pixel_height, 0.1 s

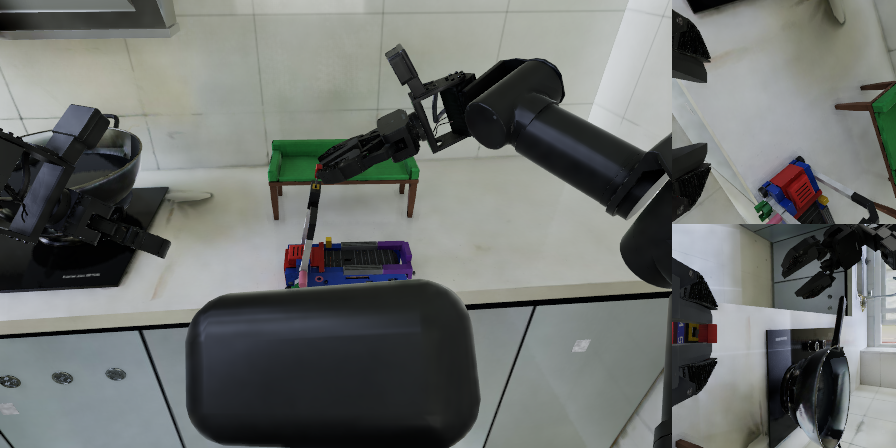R -21 319 649, -90 44 -2, -3 0 100, 17. L -297 388 527, 27 77 58, 90 0 -43, 55. Camera 562, 0 55 83, 100 0 0

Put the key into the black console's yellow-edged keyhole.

R323173236500500499483 L146244174500500500501
